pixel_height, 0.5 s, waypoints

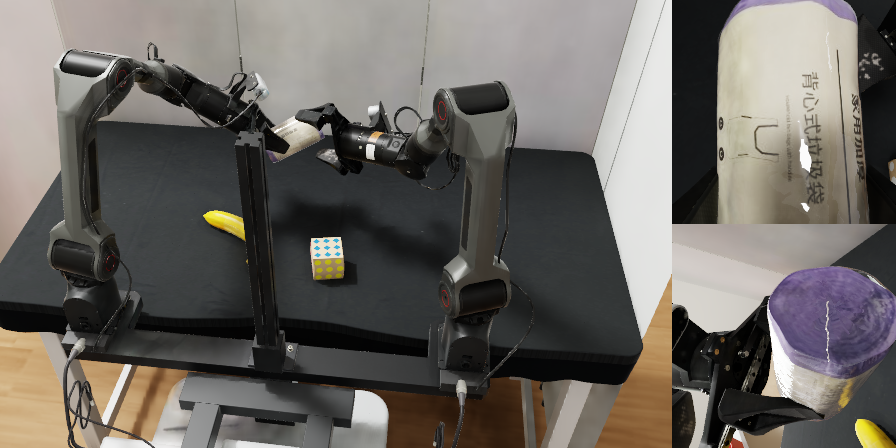R -42 776 1123, -82 18 54, 32 93 17, 99. L -108 812 1155, 81 59 3, 21 -23 -95, 58. Camera 979, 0 67 75, 100 0 0

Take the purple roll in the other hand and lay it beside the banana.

R356145212499502499499 L228146134504459522460
